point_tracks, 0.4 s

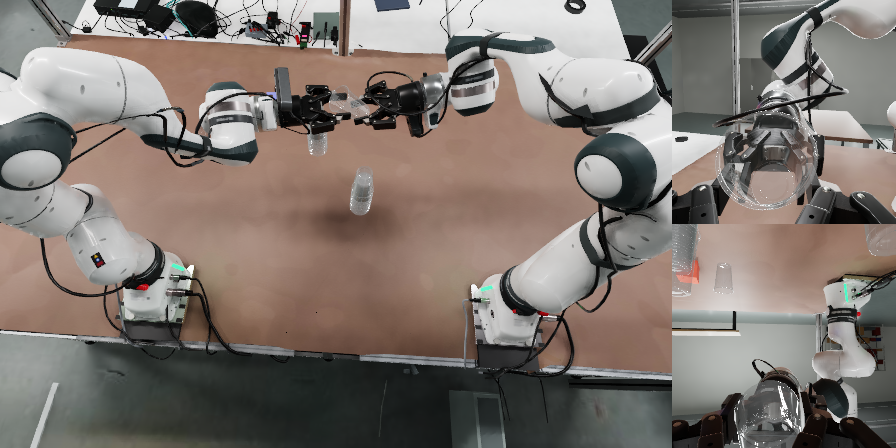R 52 -293 962, -97 21 13, 15 91 -38, 54. L 26 -301 935, 99 -12 8, 14 91 -40, 62. Camera 1124, 1 -39 -92
0: (401.0, 101.0, 0.947)
1: (353.4, 101.6, 0.976)
2: (358.2, 123.9, 0.948)
10: (299.2, 110.5, 0.924)
11: (348.5, 119.1, 0.918)
12: (343.6, 93.9, 0.951)

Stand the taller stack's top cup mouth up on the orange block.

0: (401.0, 100.8, 0.947)
1: (352.3, 96.2, 0.983)
2: (359.4, 129.4, 0.941)
10: (291.7, 108.5, 0.913)
11: (341.6, 117.3, 0.907)
12: (336.9, 91.9, 0.940)
